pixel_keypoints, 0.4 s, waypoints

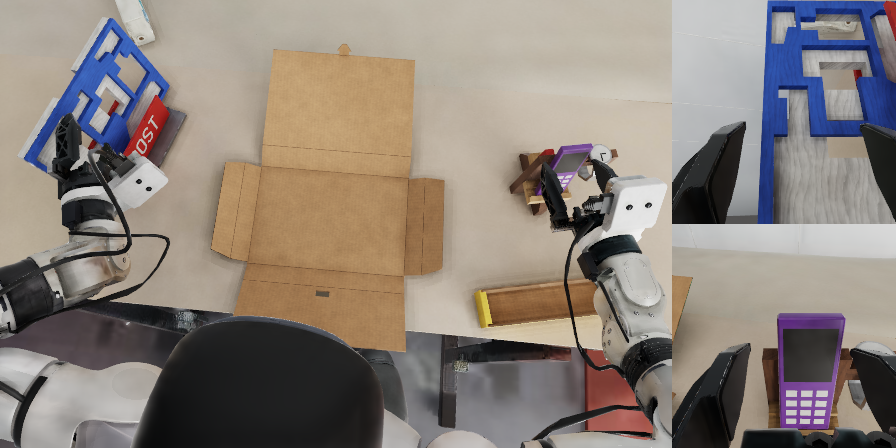R 296 -69 596, -13 -84 52, 99 -13 4, 60. L -317 -112 609, -25 -88 41, 20 37 91, 65. Camera 684, 0 -29 -96

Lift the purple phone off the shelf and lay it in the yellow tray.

R774532509703414508767405508 L259491500274393497233343504
